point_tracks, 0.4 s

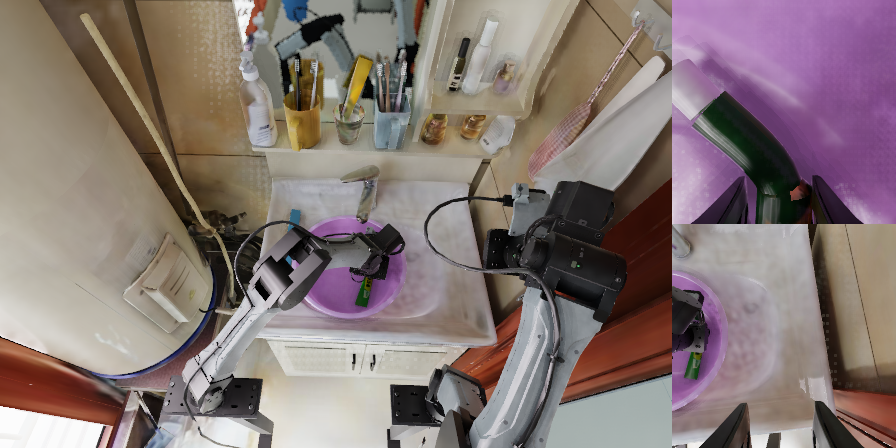R 286 41 607, 9 -4 100, 99 9 -8, 32. L 102 135 1052, 12 27 96, 97 19 -17, 32. Camera 873, -1 -57 -82
0: (533.6, 257.4, 0.488)
1: (485.6, 246.3, 0.609)
2: (516.3, 249.2, 0.605)
10: (369.0, 262.5, 0.937)
11: (378.7, 270.9, 1.047)
12: (361.7, 267.2, 1.056)

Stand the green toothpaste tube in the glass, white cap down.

0: (533.6, 257.4, 0.488)
1: (485.3, 246.2, 0.609)
2: (516.5, 249.2, 0.605)
10: (368.7, 262.4, 0.935)
11: (375.7, 270.2, 1.047)
12: (364.1, 267.7, 1.053)
